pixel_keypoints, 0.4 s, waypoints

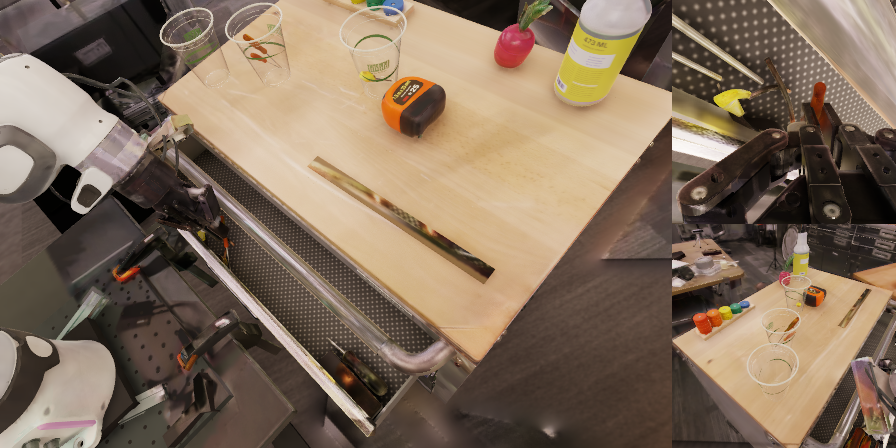R -196 13 643, 58 56 59, 80 -27 -53, 9. Camera 451, -20 -46 -86

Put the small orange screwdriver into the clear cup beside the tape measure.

R323446490380513493387510501
